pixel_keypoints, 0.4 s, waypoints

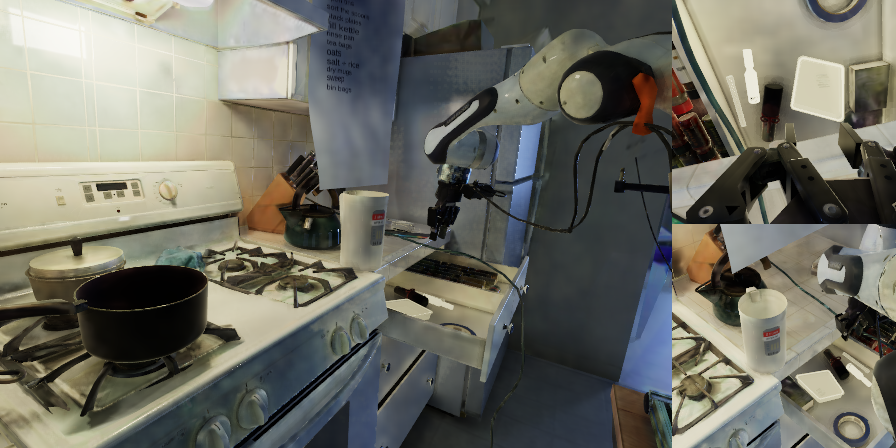R 305 36 1109, -16 94 30, -72 9 -68, 43. Camera 514, 7 -98 -21

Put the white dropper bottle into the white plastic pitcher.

R610533580608582577597590571
